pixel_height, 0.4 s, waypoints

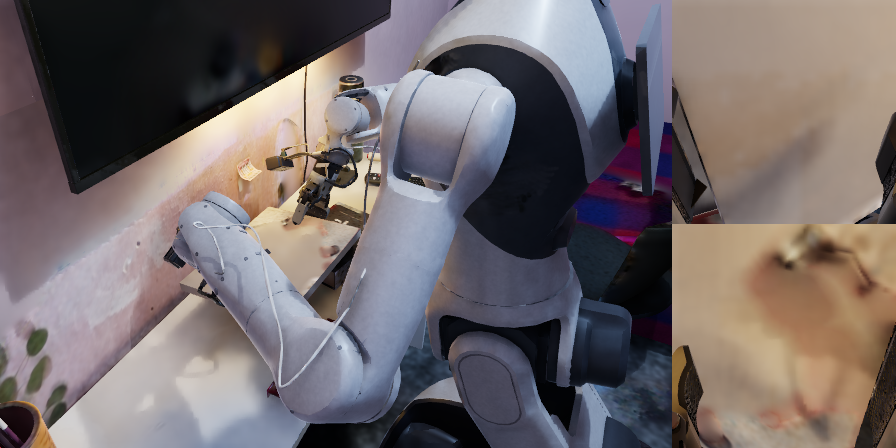R -70 667 968, -41 85 -32, 32 47 83, 88. L -173 666 755, 3 86 51, 49 -46 74, 89. Camera 772, 0 57 82, 100 0 0

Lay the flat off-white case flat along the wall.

R282235109497496501496 L223296111502501499496
